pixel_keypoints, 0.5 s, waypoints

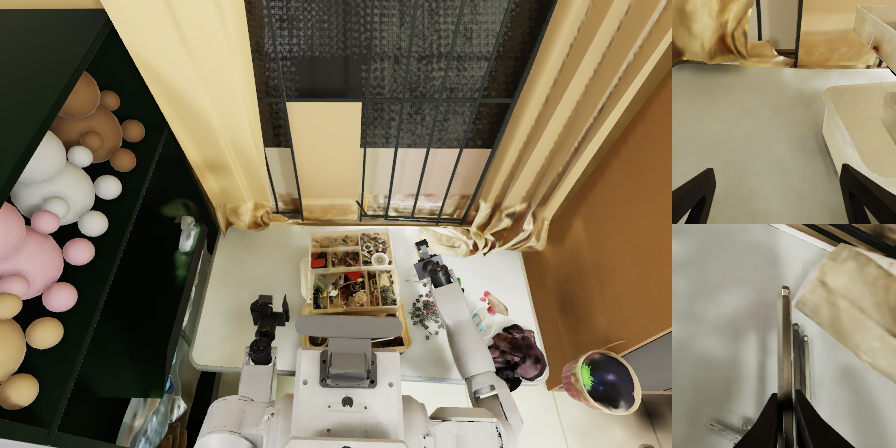R 330 142 1534, -6 -16 99, 93 -36 0, 10. L -209 248 1355, 5 -61 79, 100 3 -4, 75. Camera 1424, -2 -56 -83

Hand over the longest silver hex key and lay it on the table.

R624561377595538368599536374 L416619463444574433429570454
